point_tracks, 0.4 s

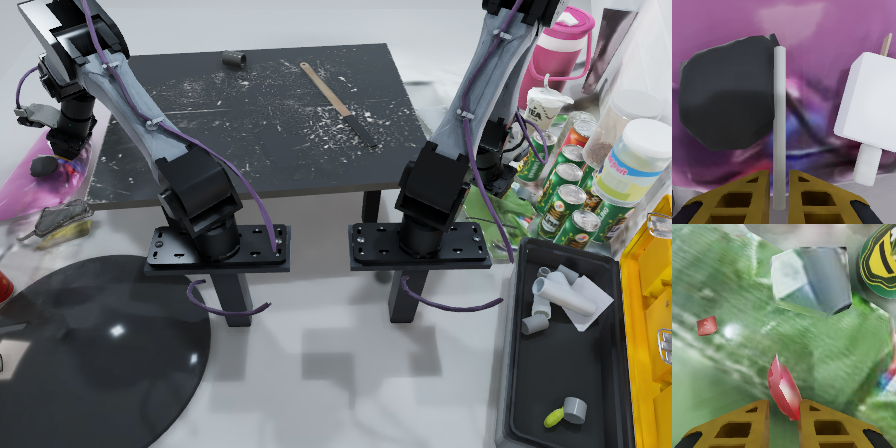R 348 -75 999, 42 41 81, 66 48 -58, 10. L -605 -158 1025, -53 55 65, 4 -74 67, 5. Camera 770, 2 -64 -77
0: (486.1, 161.4, 0.902)
1: (488.7, 187.0, 1.007)
2: (500.5, 192.9, 0.990)
10: (75.5, 116.4, 0.947)
11: (69.6, 150.3, 1.033)
12: (64.7, 157.4, 1.017)

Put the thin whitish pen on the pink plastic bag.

0: (484.6, 161.6, 0.909)
1: (489.5, 186.3, 1.013)
2: (499.7, 191.2, 0.998)
10: (75.7, 117.7, 0.957)
11: (69.3, 150.1, 1.043)
12: (65.5, 156.0, 1.030)
